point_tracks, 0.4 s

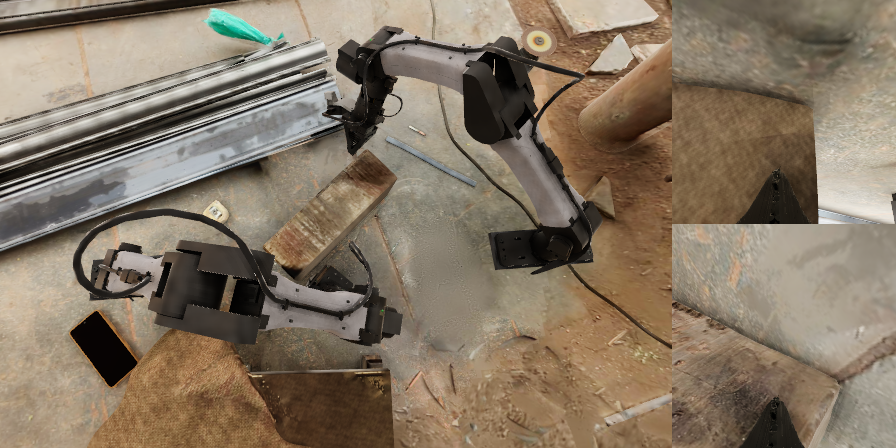R 39 -182 817, -29 69 66, 52 -47 72, 0. L -50 127 734, -36 -16 92, -63 77 -12, 0. Camera 828, 4 -24 -97
0: (369.8, 103.6, 0.738)
1: (350.2, 150.6, 0.810)
2: (354.2, 148.0, 0.824)
10: (332.6, 302.0, 0.624)
11: (310.4, 285.4, 0.733)
12: (316.3, 278.2, 0.735)

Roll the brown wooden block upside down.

0: (370.9, 104.8, 0.734)
1: (351.9, 153.4, 0.801)
2: (356.1, 151.3, 0.815)
10: (334.0, 302.0, 0.625)
11: (312.2, 285.0, 0.734)
12: (318.0, 277.9, 0.737)
